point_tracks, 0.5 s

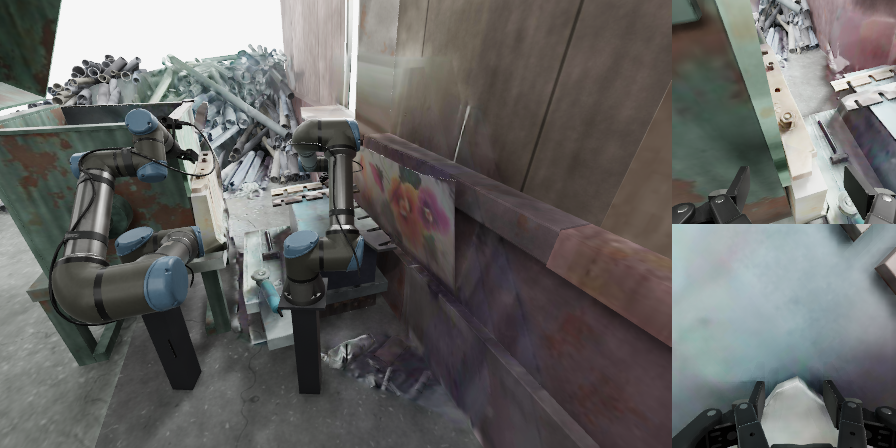R 15 -114 1693, 6 85 52, 45 -49 75, 58. L -583 -239 1135, -12 13 98, 99 6 11, 87. Camera 742, 0 -88 -48
0: (337.4, 184.3, 1.630)
1: (335.5, 206.9, 1.664)
2: (341.6, 200.8, 1.722)
10: (168.3, 148.9, 1.017)
11: (196.7, 161.9, 1.141)
12: (167.0, 159.7, 1.129)

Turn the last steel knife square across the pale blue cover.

0: (339.8, 184.1, 1.631)
1: (337.5, 206.6, 1.665)
2: (344.1, 200.8, 1.722)
